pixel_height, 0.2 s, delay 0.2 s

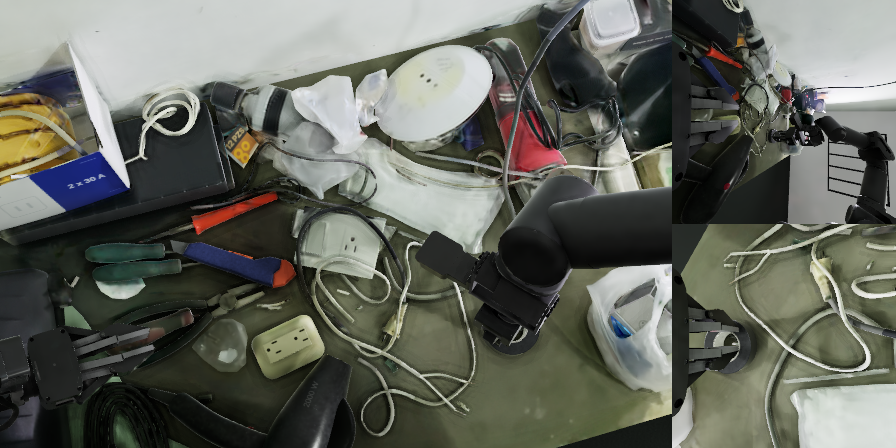R 232 1160 170, 12 99 -8, 57 0 82, 20. L -235 996 123, 88 33 33, 35 0 -94, 15. Camera 1199, 0 96 26, 100 0 0

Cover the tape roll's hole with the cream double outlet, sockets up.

R500324055500517500540 L139345202500500500501
